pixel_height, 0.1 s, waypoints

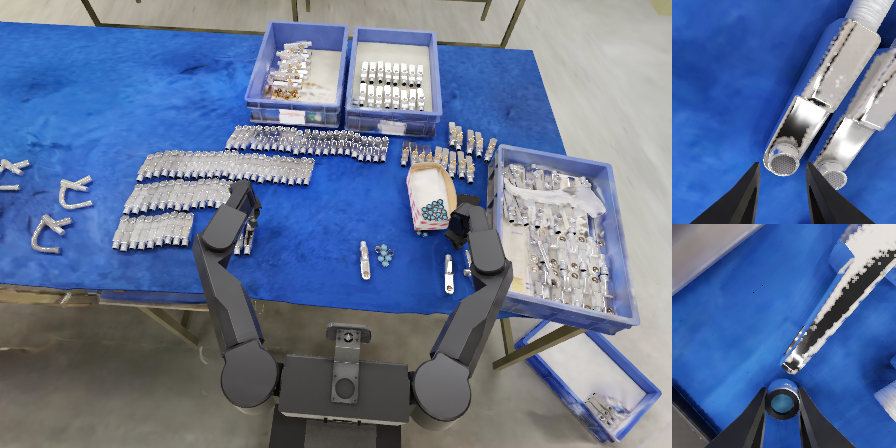R 467 1206 638, 18 97 -19, -75 1 -66, 23. L -311 1177 725, 1 99 -10, -90 -4 -44, 33. Camera 1220, 1 86 52, 100 -1 0

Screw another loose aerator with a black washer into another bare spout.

R456240052500501500492 L251217082498488496500
